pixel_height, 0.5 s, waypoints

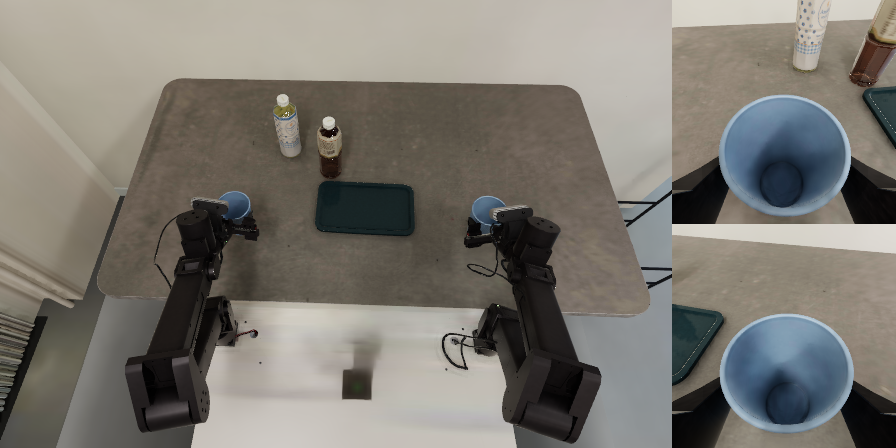R 351 821 448, -13 52 85, 99 0 15, 76. L -260 822 471, 16 51 85, 98 -1 -18, 77. Camera 927, -1 88 47, 100 2 0

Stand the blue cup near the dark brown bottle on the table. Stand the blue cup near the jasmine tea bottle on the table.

R489223086501506500482 L234217085501499501482
